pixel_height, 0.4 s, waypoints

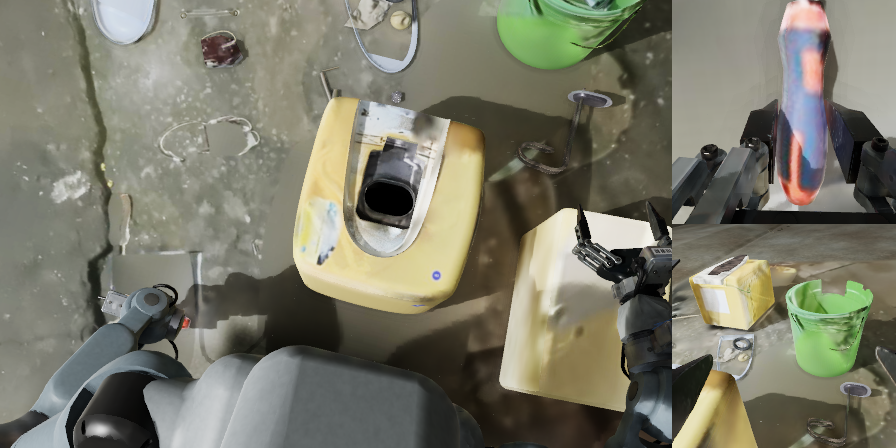R 410 918 228, -5 26 96, 100 3 5, 101. L -380 1420 96, -17 98 6, 30 0 95, 30. Camera 1443, 0 98 21, 100 0 0

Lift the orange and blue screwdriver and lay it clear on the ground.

L164317018500500500470
